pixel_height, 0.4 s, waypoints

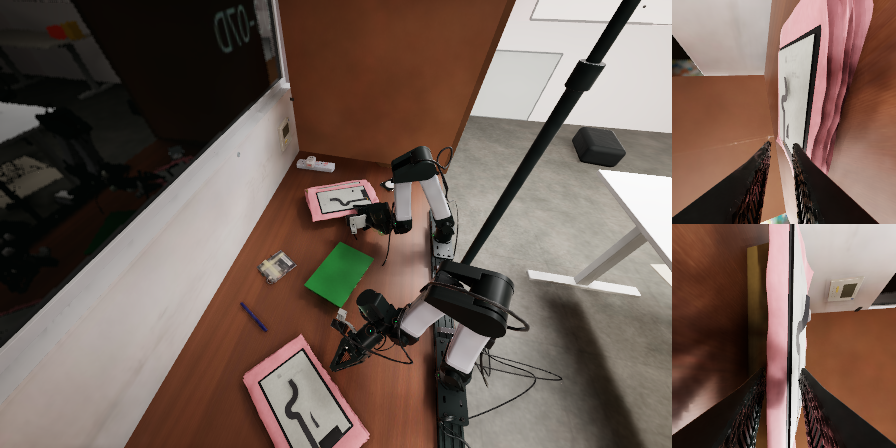R 83 778 813, -58 26 77, -7 -96 27, 32. L 0 753 203, -77 31 -55, 25 95 19, 20. Camera 835, 0 73 69, 100 0 0

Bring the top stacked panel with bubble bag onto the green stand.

R354209063500498500468 L336366082500500500501
